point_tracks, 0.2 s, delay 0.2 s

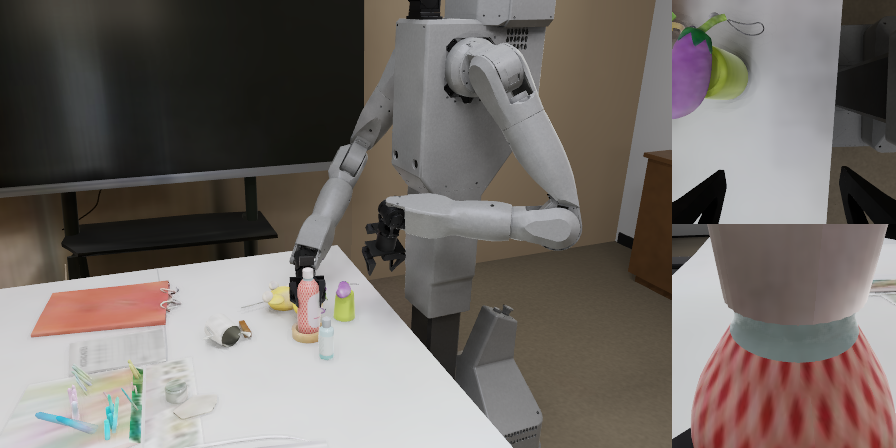R -78 229 1754, 11 51 -85, -99 5 -10, 60. L 133 135 1812, -10 79 60, 94 -12 32, 69. Base. Camera 929, 0 -94 -34
0: (306.1, 279.1, 1.857)
1: (322.9, 302.7, 1.758)
2: (295.0, 304.4, 1.750)
10: (386.8, 237.9, 1.740)
11: (394.2, 267.4, 1.826)
12: (366.8, 271.6, 1.797)
base: (0.000, 0.000, 0.000)

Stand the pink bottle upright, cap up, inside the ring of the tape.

0: (306.1, 279.3, 1.857)
1: (317.2, 303.3, 1.757)
2: (301.0, 304.3, 1.753)
10: (386.8, 237.9, 1.740)
11: (394.4, 267.3, 1.826)
12: (366.7, 271.7, 1.797)
base: (0.000, 0.000, -0.001)
